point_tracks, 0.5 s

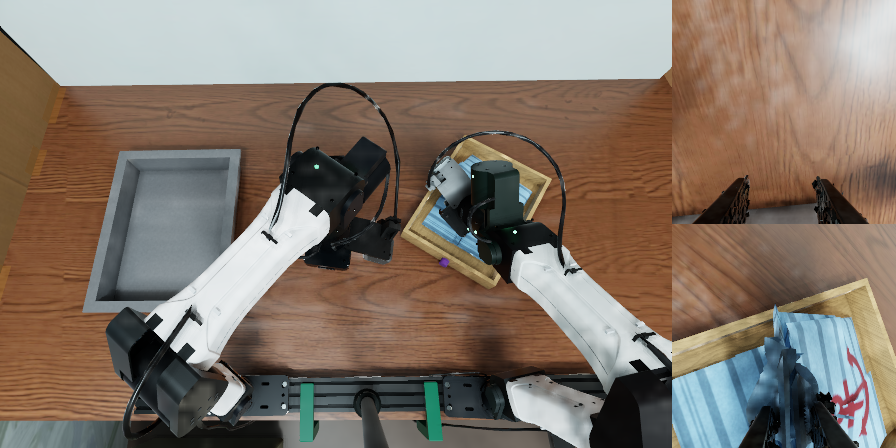R 242 -62 729, 0 -39 92, 71 -65 -28, 12. L -6 46 629, 2 36 93, -14 92 -35, 27. Camera 799, -3 -35 -94
0: (479.7, 215.5, 0.619)
1: (451.8, 198.3, 0.734)
2: (464.7, 187.5, 0.725)
10: (329.6, 226.0, 0.517)
11: (330.3, 264.1, 0.621)
12: (334.2, 238.1, 0.637)

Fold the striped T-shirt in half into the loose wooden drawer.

0: (479.3, 217.3, 0.620)
1: (454.0, 198.3, 0.734)
2: (462.0, 191.5, 0.728)
10: (329.7, 226.0, 0.517)
11: (330.4, 264.2, 0.621)
12: (334.3, 237.9, 0.638)
